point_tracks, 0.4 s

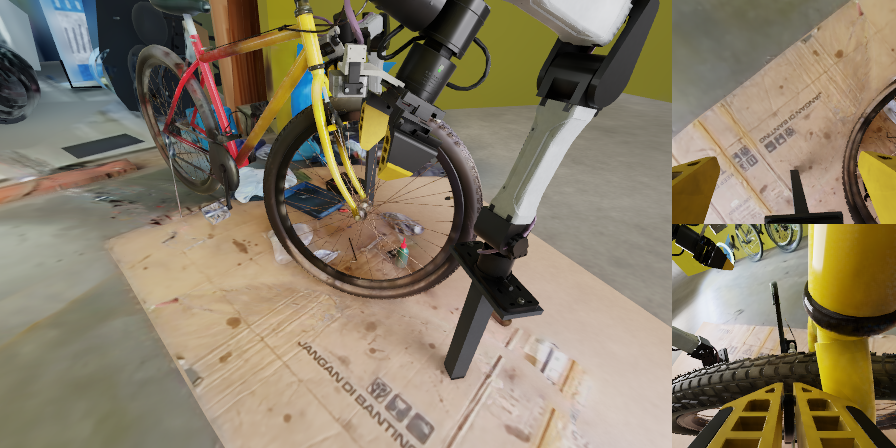R 4 -374 822, -17 79 -58, -88 15 45, 6. L 54 -93 415, -45 77 46, -15 -57 80, 94. Camera 804, 0 -83 -55
0: (344.5, 60.6, 0.892)
1: (342.0, 80.9, 0.816)
2: (333.2, 84.5, 0.828)
10: (429.2, 65.1, 0.360)
11: (366.4, 139.6, 0.461)
12: (388.8, 173.8, 0.369)

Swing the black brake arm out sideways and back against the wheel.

0: (344.2, 60.3, 0.889)
1: (344.1, 78.8, 0.809)
2: (331.4, 84.0, 0.825)
